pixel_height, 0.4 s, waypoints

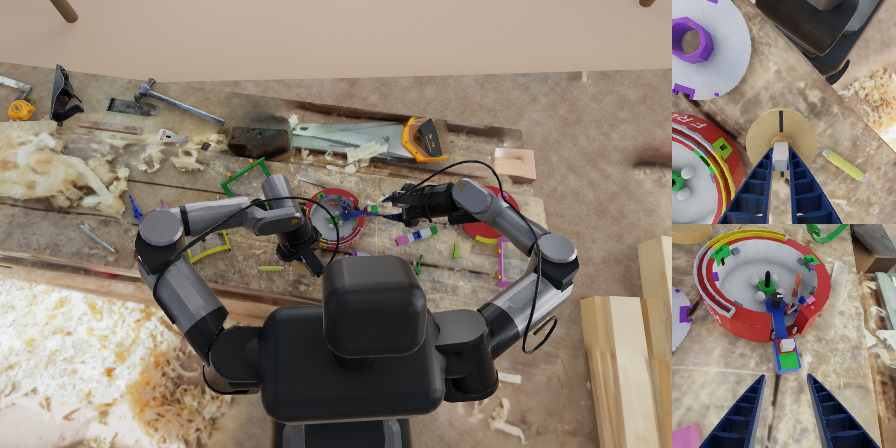R 157 1219 435, -72 68 11, -2 -17 98, 40. L -82 1189 280, 14 96 -23, -81 -3 -59, 13. Camera 1271, 1 95 30, 100 -1 0

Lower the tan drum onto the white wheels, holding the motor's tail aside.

R386209052500500500501 L307244135494484502487
